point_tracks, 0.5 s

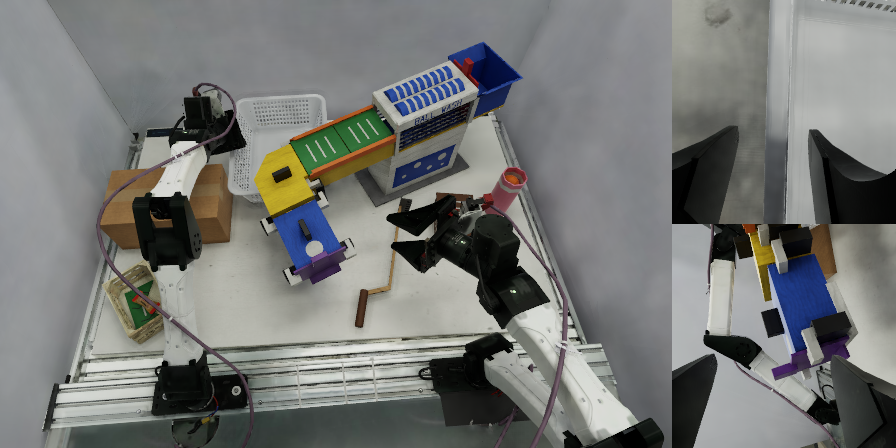R 121 14 780, -67 -46 58, 20 65 73, 83. L -288 -228 1112, 12 -34 93, 96 -19 -19, 51. Camera 932, -1 -51 -86
0: (448.7, 262.6, 0.710)
1: (395.4, 213.8, 0.742)
2: (399.7, 247.1, 0.817)
10: (216.3, 149.7, 1.000)
11: (245.0, 139.7, 1.105)
12: (221.9, 145.6, 1.119)

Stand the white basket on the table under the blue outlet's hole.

0: (448.7, 262.6, 0.710)
1: (395.4, 213.6, 0.742)
2: (399.7, 247.2, 0.818)
10: (217.1, 147.8, 0.997)
11: (246.2, 137.3, 1.101)
12: (222.7, 143.3, 1.115)
